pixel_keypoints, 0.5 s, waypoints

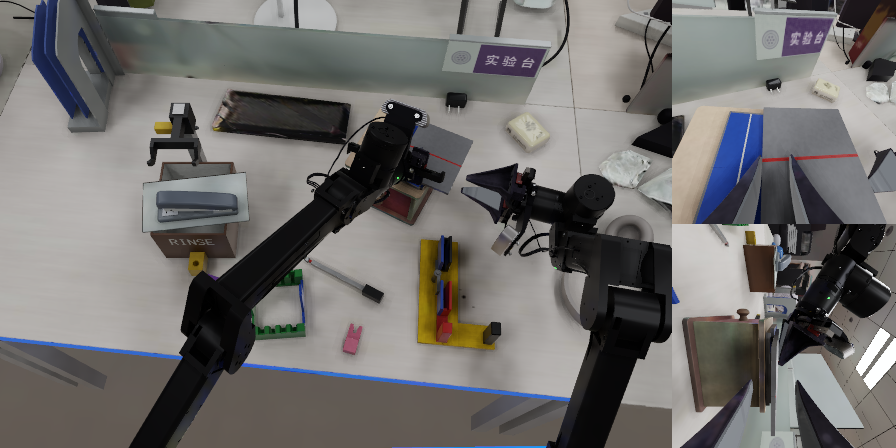R 229 -66 956, -96 -26 13, 0 -45 -89, 40. L 133 -131 980, 50 -40 77, 86 37 -36, 26. Camera 953, -1 -44 -90

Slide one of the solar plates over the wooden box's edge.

R691468500618448507625420502 L533406484576378486554366484
